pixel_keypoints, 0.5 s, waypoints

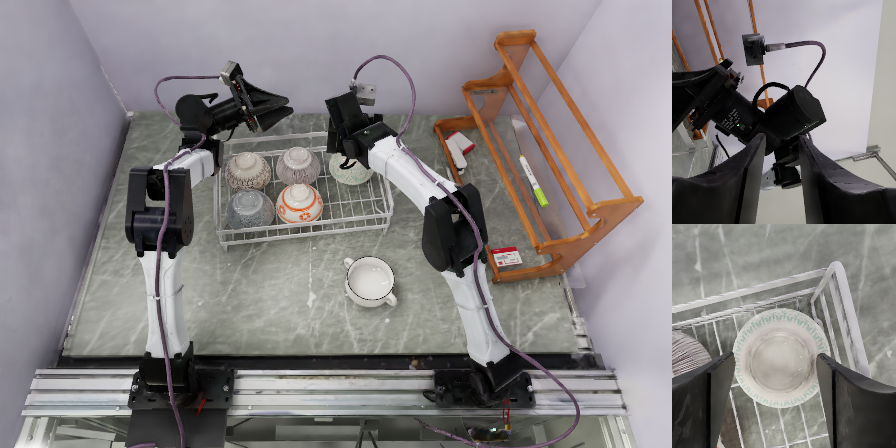R 42 -195 1095, 5 -35 94, 99 12 -1, 69. L -110 -251 945, 91 -40 4, -14 -39 -91, 29. Camera 967, 4 -52 -85

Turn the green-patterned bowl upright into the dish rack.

R517401510500384509536389509 L396356500
